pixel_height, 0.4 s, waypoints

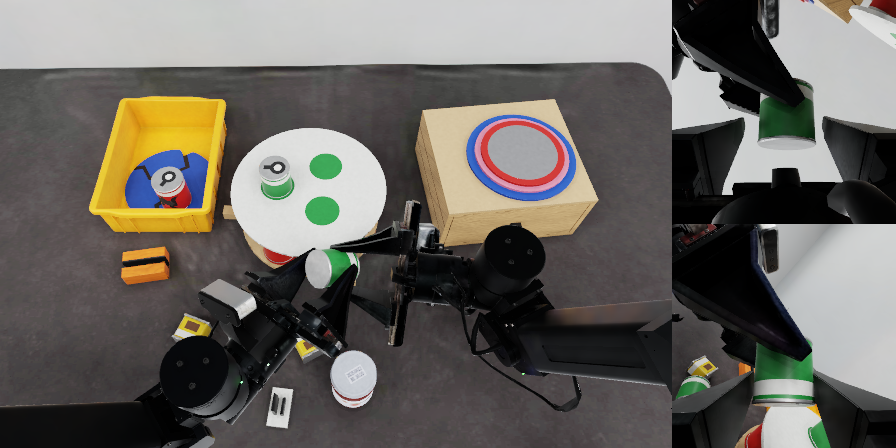R -1 541 266, -99 -4 11, 11 -68 73, 43. L -10 531 262, 62 -9 78, -66 48 58, 63. Camera 734, -1 86 51, 100 1 0

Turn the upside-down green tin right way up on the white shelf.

R338266194500500500457 L311288197499500501501
